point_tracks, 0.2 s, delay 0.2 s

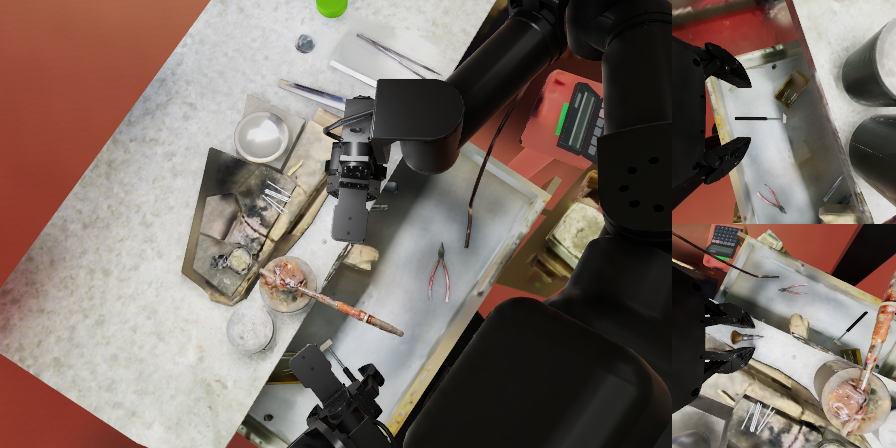R 30 -55 882, 0 24 97, -99 -11 2, 35. L 11 300 897, -9 10 99, 77 -62 13, 90. Camera 875, 0 -20 -98
0: (356.1, 169.1, 0.766)
1: (368.6, 194.3, 0.882)
2: (337.6, 190.8, 0.883)
10: (349.7, 409.9, 0.778)
11: (365.7, 371.5, 0.904)
12: (318.1, 412.5, 0.890)

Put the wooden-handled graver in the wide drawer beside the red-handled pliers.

0: (356.6, 171.3, 0.773)
1: (359.3, 195.2, 0.889)
2: (348.1, 194.0, 0.890)
10: (349.6, 410.0, 0.778)
11: (365.7, 371.6, 0.904)
12: (318.1, 412.4, 0.890)
